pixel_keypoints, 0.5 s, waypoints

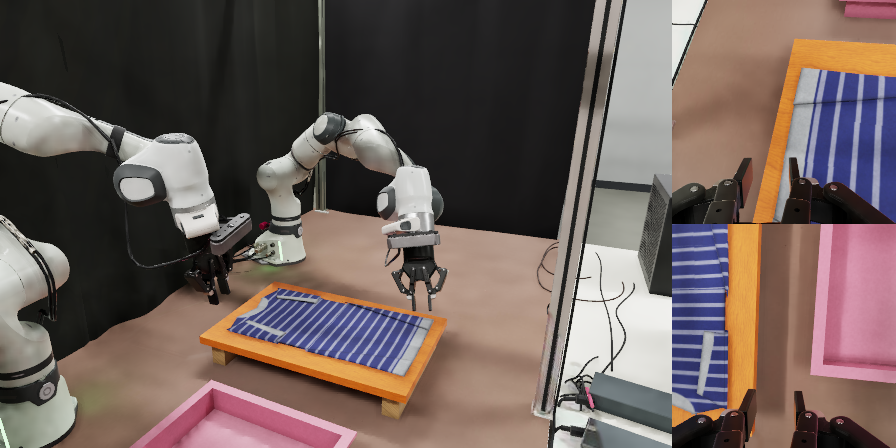R -255 152 1100, 14 90 41, -41 43 -81, 35. L 208 199 1222, 3 98 -19, -96 8 27, 34. Camera 768, 0 -95 -32

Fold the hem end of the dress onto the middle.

R357550474376611480362630485 L585555496573628498595630492
